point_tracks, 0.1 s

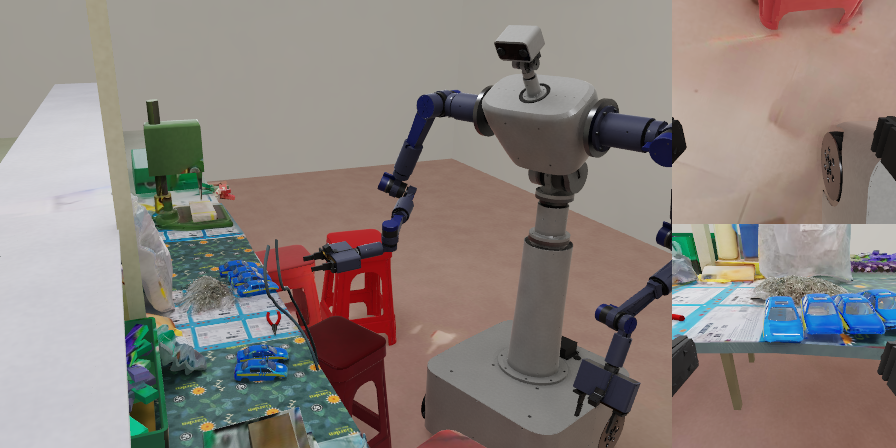R -82 129 1943, -94 19 -28, -33 -32 89, 82. L 707 540 1627, -28 95 13, -64 -28 72, 82. Base. Camera 857, 0 -94 -34
0: (345.2, 256.0, 1.977)
1: (315.7, 269.3, 1.898)
2: (306.6, 257.7, 1.989)
10: (607.5, 380.0, 1.612)
11: (575.7, 410.7, 1.664)
12: (610.9, 429.9, 1.591)
base: (0.000, 0.000, 0.000)

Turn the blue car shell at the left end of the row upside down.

0: (345.2, 255.9, 1.977)
1: (315.6, 269.3, 1.898)
2: (306.6, 257.7, 1.989)
base: (0.007, 0.002, 0.007)
